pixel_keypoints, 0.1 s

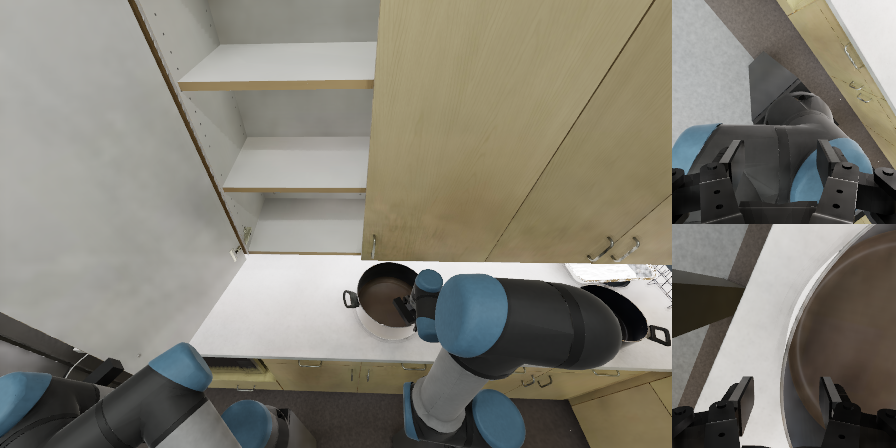R 285 365 1007, 2 69 72, -40 -66 64, 45. L -349 398 545, 19 62 76, 63 -67 39, 50. Camera 1161, -2 -68 -73

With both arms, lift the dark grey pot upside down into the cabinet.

R585618490584656487572628495 L292771544352759532325800543
